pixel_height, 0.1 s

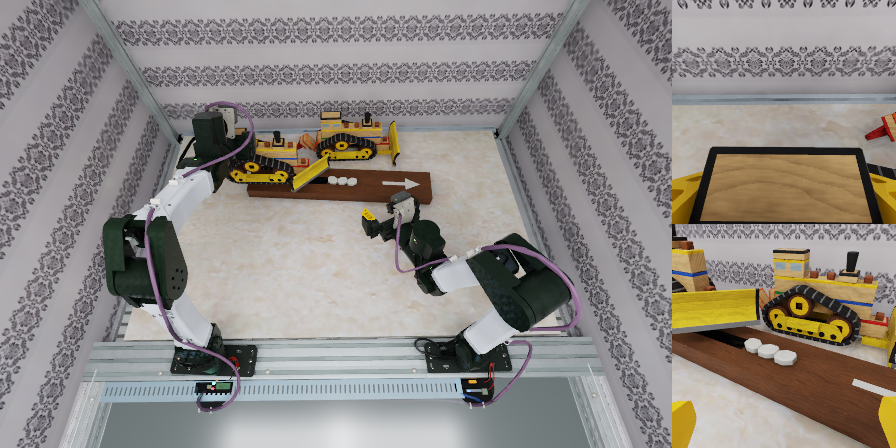R 114 717 461, -45 10 89, 89 -1 45, 93. L -279 637 631, -1 48 88, 100 1 0, 63. Camera 848, -1 87 49, 100 1 0

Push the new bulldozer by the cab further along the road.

R383205131500500500499 L234134224507507499459
